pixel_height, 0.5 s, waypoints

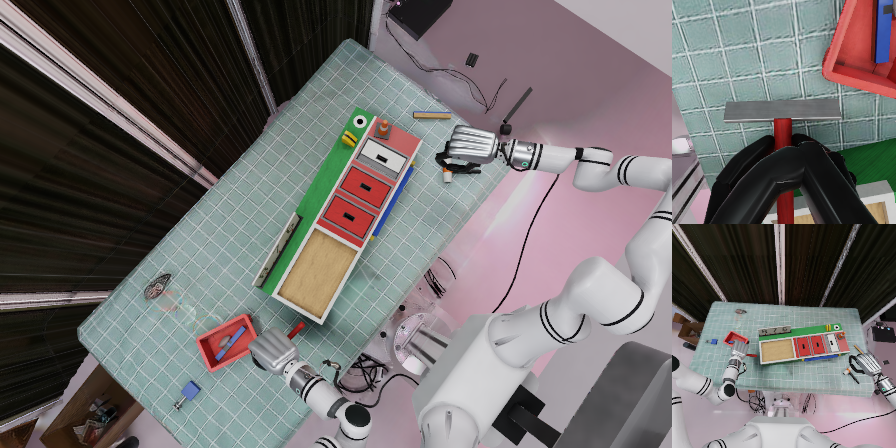R 260 956 290, -43 80 -42, -89 -29 34, 0, tips -17 96 110, -40 97 142, -31 77 82, -45 76 74, -65 69 67. L -159 1006 -159, 7 100 -4, -66 8 74, 12, tips 17 98 112, 45 108 140, 39 79 96, 49 70 65, 58 73 48. Camera 1123, -1 99 15, 100 1 0

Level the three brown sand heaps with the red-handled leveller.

R445167166t500500500i500499500 L263381058491501520488t500500500i500499500r500500500
